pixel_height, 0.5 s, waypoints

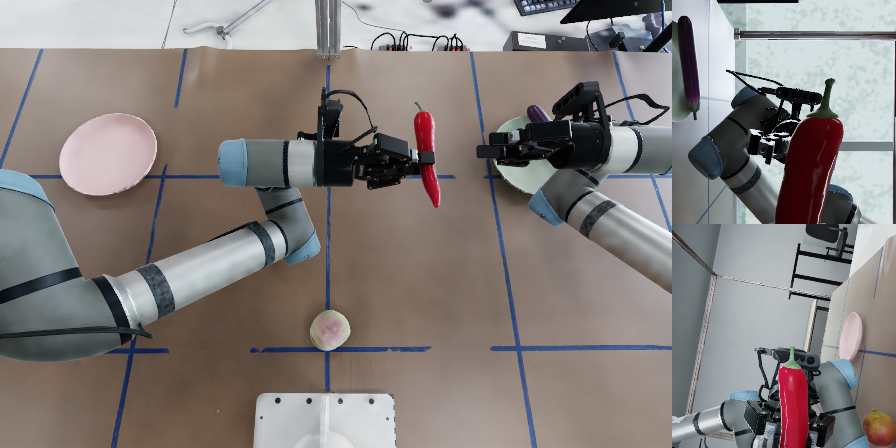R 254 516 330, -100 1 1, 1 98 18, 52. L 146 518 297, 100 0 0, 0 -100 0, 28. Camera 799, 1 94 35, 100 -1 0

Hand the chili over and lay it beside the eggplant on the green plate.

R426148282501500500499 L424164281500500500499
